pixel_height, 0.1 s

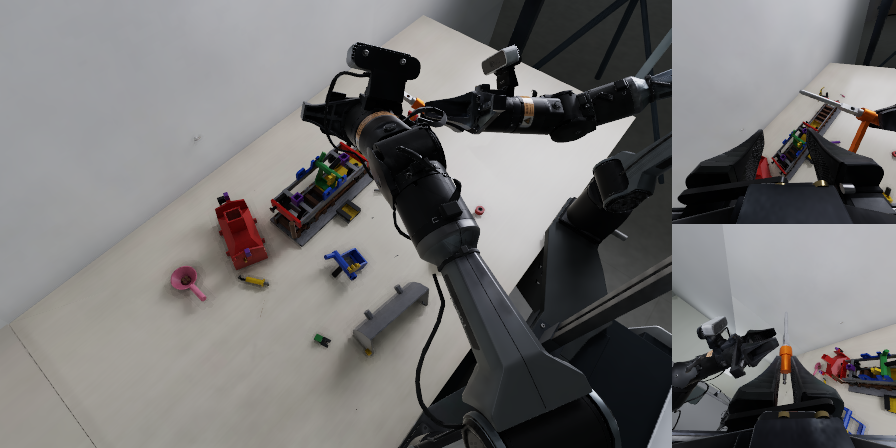R 148 450 482, -99 -10 -3, -10 80 59, 14. L 23 416 449, -21 48 85, 95 30 6, 55. Camera 797, 0 85 52, 100 0 0

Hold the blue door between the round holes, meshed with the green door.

R431110347500500500486 L322115363508480492501
